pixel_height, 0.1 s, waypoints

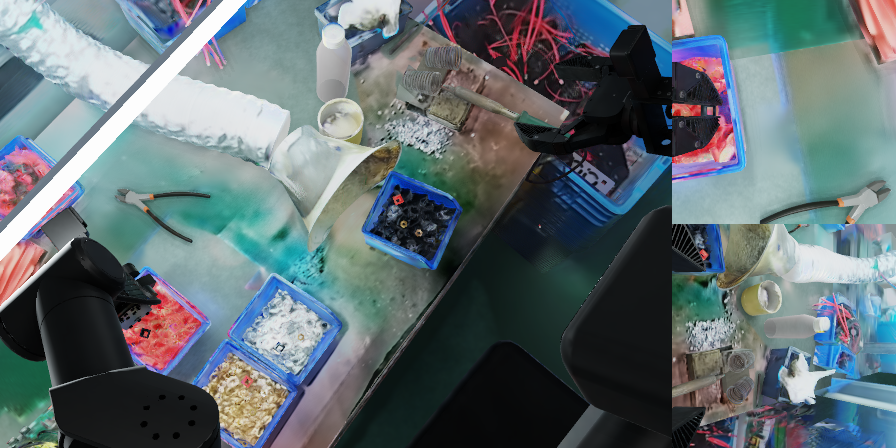R 269 880 520, -67 58 46, 57 0 82, 108. L -301 1059 261, -11 98 13, 75 0 66, 12. Camera 1117, 0 94 35, 100 0 0

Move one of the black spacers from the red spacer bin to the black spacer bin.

R528095237 L136306059500500500488
